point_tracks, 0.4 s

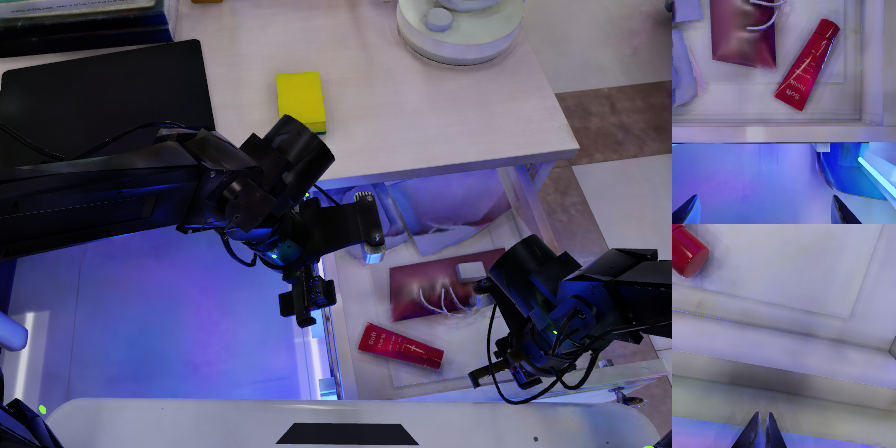R 228 180 657, 0 50 87, 94 -30 17, 2. L -16 59 623, 38 42 82, 15 85 -50, 60. Camera 616, 0 -50 -87
0: (554.4, 339.4, 0.553)
1: (512.2, 372.5, 0.655)
2: (528.1, 366.1, 0.659)
10: (273.3, 232.5, 0.525)
11: (327.2, 305.8, 0.603)
12: (317.7, 244.3, 0.644)

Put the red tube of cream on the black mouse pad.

0: (563.1, 299.5, 0.554)
1: (492.4, 348.6, 0.650)
2: (560.5, 322.2, 0.666)
10: (273.2, 232.6, 0.525)
11: (327.2, 305.8, 0.603)
12: (317.7, 244.5, 0.643)
